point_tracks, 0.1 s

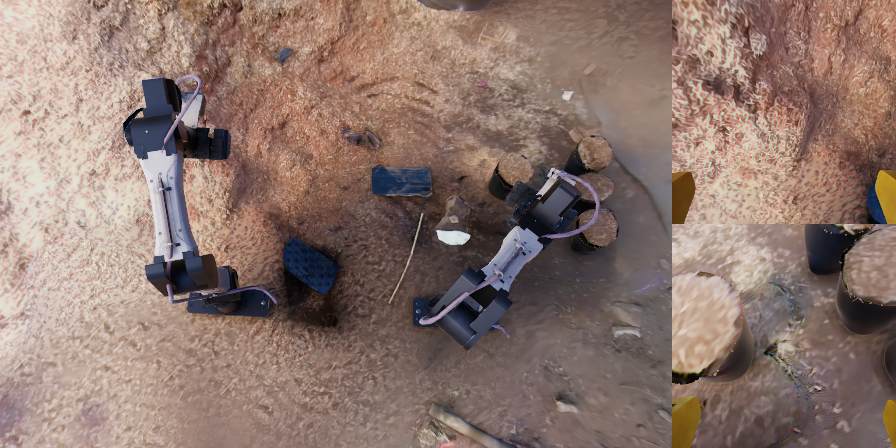R 491 -55 1175, 41 -32 86, 84 50 -21, 94. L -296 -173 1058, 4 -10 99, 100 6 -4, 94. Camera 1227, 0 -37 -93
0: (538.7, 216.3, 1.072)
1: (519.6, 189.5, 1.187)
2: (563.7, 212.9, 1.163)
10: (178.0, 139.2, 0.939)
11: (224.4, 145.0, 1.056)
12: (172.1, 141.9, 1.060)

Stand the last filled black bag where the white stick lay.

0: (519.9, 198.7, 1.093)
1: (497.8, 176.0, 1.210)
2: (542.0, 195.9, 1.190)
10: (178.0, 139.3, 0.939)
11: (224.4, 145.0, 1.056)
12: (172.1, 141.9, 1.060)
